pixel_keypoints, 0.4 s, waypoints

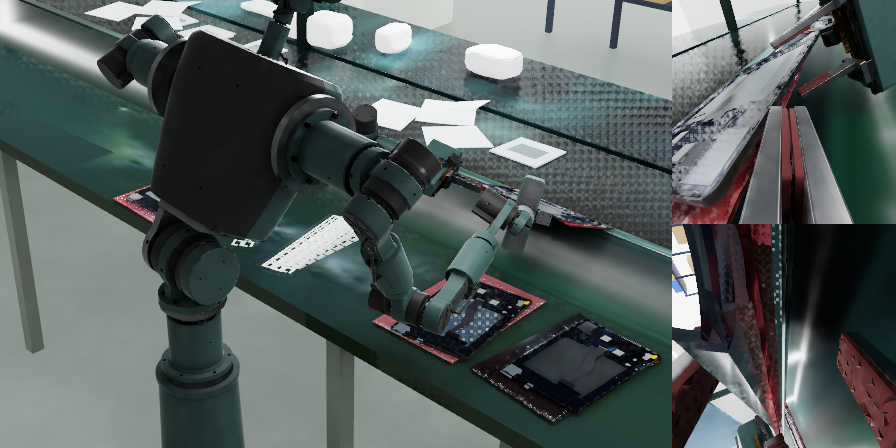R 407 -34 2342, 22 -13 97, -28 94 19, 50. L 306 -82 2395, 86 40 -31, -49 51 -70, 0. Base. Head 0 62. Camera 1126, 0 -88 -47

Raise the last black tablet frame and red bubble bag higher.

R686483500690466502688479498 L590412501637446501640440501 B500500500
